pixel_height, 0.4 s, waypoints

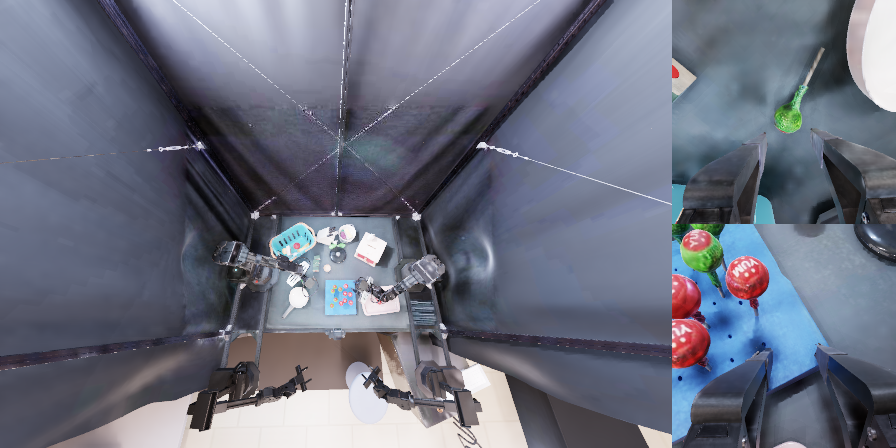R 141 1217 184, -72 59 37, 43 -4 90, 31. L -187 1197 235, 0 100 0, -60 0 -80, 34. Camera 1246, 3 90 44, 100 -3 0

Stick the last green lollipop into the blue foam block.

R353286028498500500499 L300277027500497500499
